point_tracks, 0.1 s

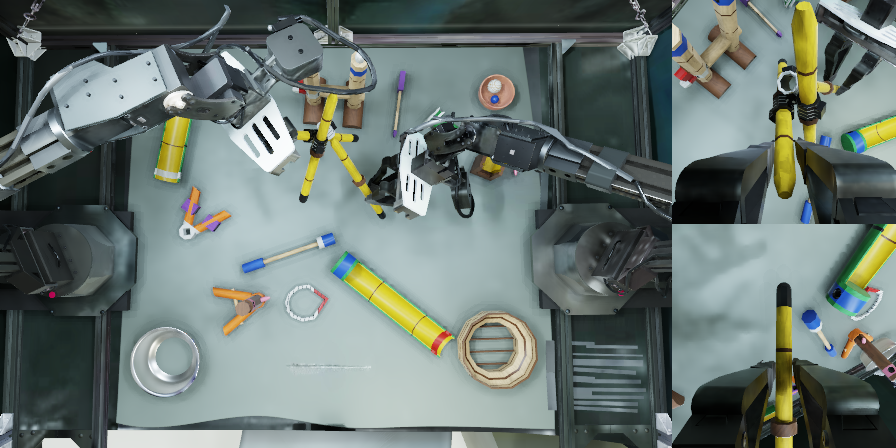R 60 -51 764, -57 34 75, -15 85 -50, 12. L -68 -120 600, 39 3 92, 55 79 -25, 13. Camera 854, 0 -7 -100
0: (420.2, 163.4, 0.674)
1: (371.8, 186.7, 0.772)
2: (369.6, 202.2, 0.756)
10: (232.1, 111.4, 0.489)
11: (292.1, 143.6, 0.596)
12: (279.4, 125.6, 0.604)

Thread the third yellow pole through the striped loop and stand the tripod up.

0: (419.4, 161.6, 0.669)
1: (369.8, 187.7, 0.764)
2: (368.4, 197.3, 0.754)
10: (232.1, 111.3, 0.489)
11: (289.6, 140.0, 0.597)
12: (281.8, 129.0, 0.602)
